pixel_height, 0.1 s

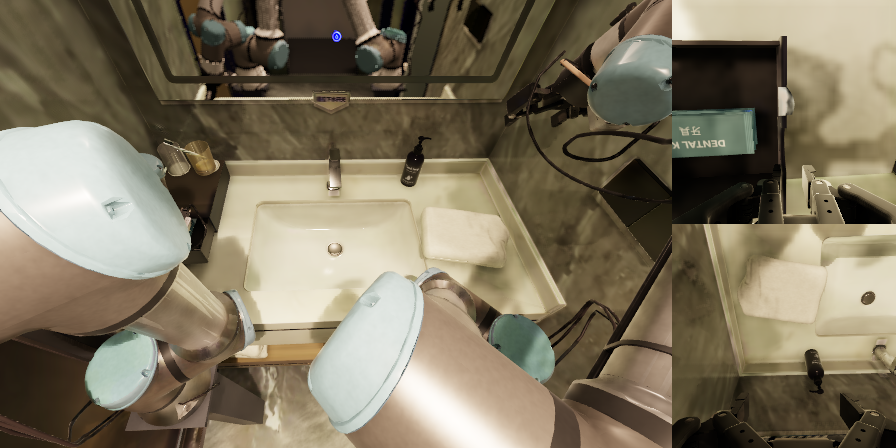R 387 325 500, 0 88 48, -100 0 -1, 88. L -476 686 396, -34 93 -11, 5 -9 -99, 24. Camera 751, 2 80 60, 100 -2 0

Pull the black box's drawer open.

L151261066498500499500
